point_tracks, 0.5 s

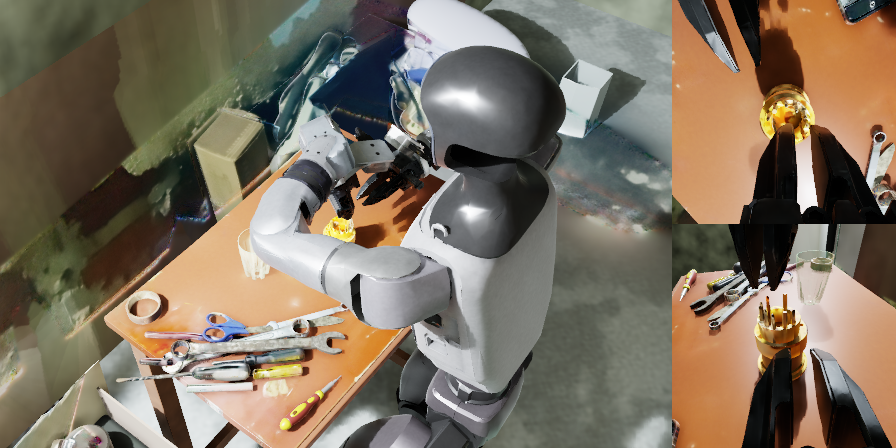R 47 -42 1334, -77 59 -23, -61 -58 54, 12. L 15 -20 1276, 22 59 78, 35 70 -63, 10. Camera 1049, -1 -66 -75
0: (420.7, 155.2, 1.363)
1: (371.3, 203.5, 1.326)
2: (358.8, 192.3, 1.343)
10: (327.7, 160.6, 1.182)
11: (349.2, 217.7, 1.266)
12: (342.3, 204.4, 1.285)

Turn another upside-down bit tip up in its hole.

0: (420.7, 155.2, 1.363)
1: (371.2, 203.5, 1.326)
2: (358.8, 192.3, 1.343)
10: (331.1, 147.2, 1.189)
11: (348.2, 208.6, 1.269)
12: (345.7, 194.8, 1.288)
